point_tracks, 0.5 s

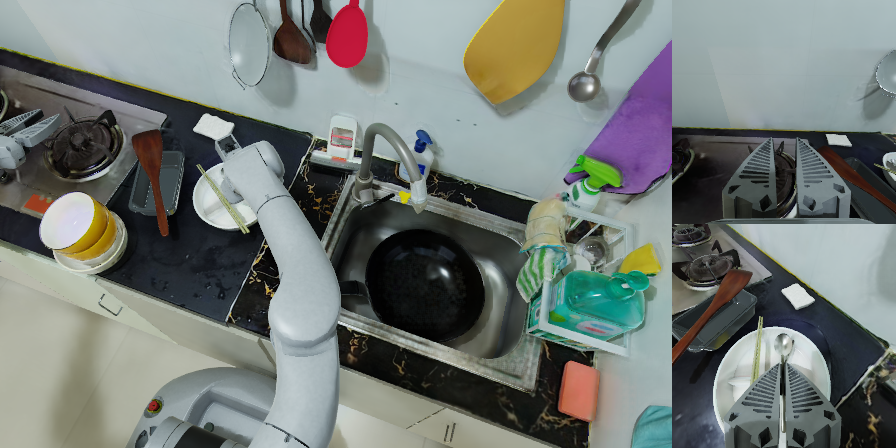R -240 -91 1110, -30 1 95, 82 -50 26, 5. L -650 -238 1018, 28 -60 75, 95 26 -15, 39. Camera 1157, -1 -47 -88
0: (243.0, 181.9, 0.996)
1: (233.4, 189.3, 1.107)
2: (242.5, 184.3, 1.113)
10: (2.0, 143.3, 0.928)
11: (57.7, 121.1, 1.014)
12: (35.0, 115.1, 1.022)

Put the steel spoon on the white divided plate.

0: (244.0, 184.2, 1.004)
1: (231.3, 193.2, 1.113)
2: (246.1, 184.9, 1.124)
10: (2.0, 143.3, 0.929)
11: (58.0, 121.2, 1.014)
12: (34.9, 115.1, 1.023)
